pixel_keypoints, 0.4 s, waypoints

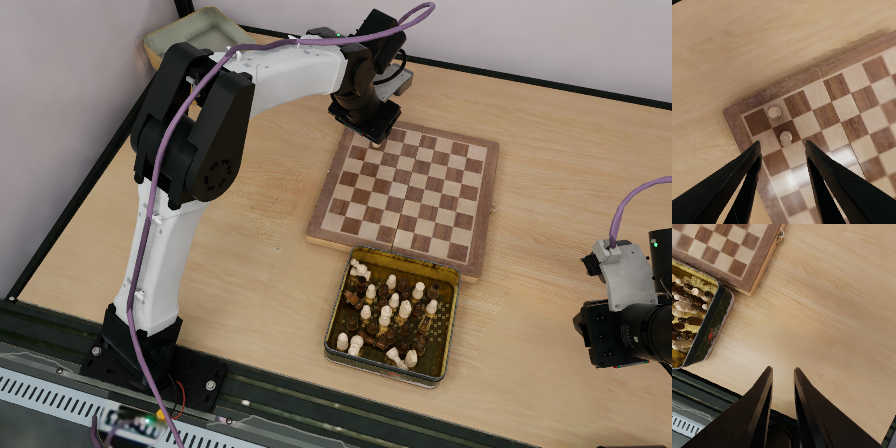R 316 126 618, -7 14 99, 99 -13 9, 20. L 67 -165 871, 26 19 95, 78 54 -33, 41. Camera 725, 0 -52 -85

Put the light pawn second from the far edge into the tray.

R820662500739654500765647500 L524332528553385524524358525
